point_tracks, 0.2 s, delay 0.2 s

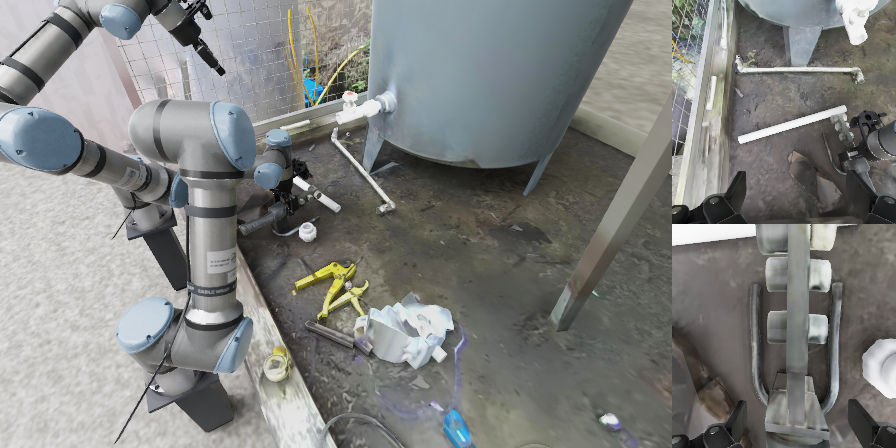R -192 -59 1285, -5 67 74, 65 59 -48, 88. L -365 -488 1081, 44 43 79, 45 65 -61, 88. Camera 958, 0 -70 -71
0: (282.6, 184.3, 1.195)
1: (276.5, 200.4, 1.310)
2: (293.2, 216.6, 1.259)
10: (190.7, 36.2, 0.987)
11: (224.5, 75.6, 1.049)
12: (216.1, 62.8, 1.114)

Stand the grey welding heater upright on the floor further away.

0: (281.1, 172.9, 1.159)
1: (275.0, 190.5, 1.275)
2: (292.1, 206.8, 1.223)
